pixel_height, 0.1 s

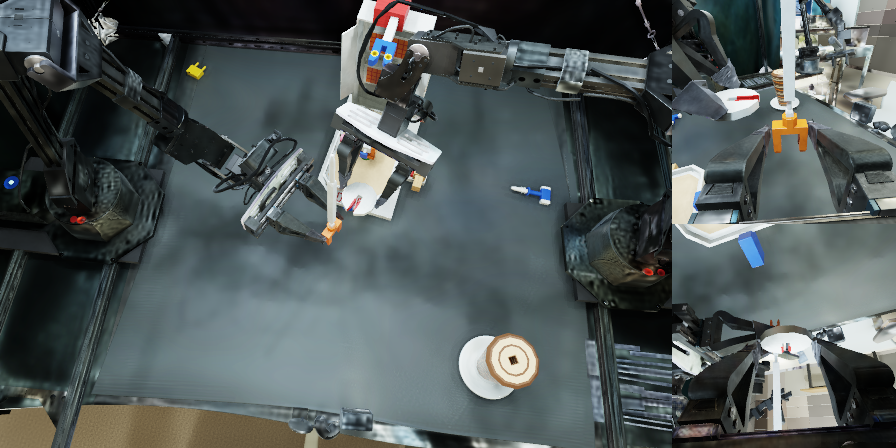R 44 620 301, -27 86 -43, 84 0 -54, 51. L -5 657 261, 82 0 -57, -57 -1 -82, 34. Camera 802, 1 93 38, 100 -1 0

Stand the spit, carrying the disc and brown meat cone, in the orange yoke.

R355193184500502500459 L328227144500500500466
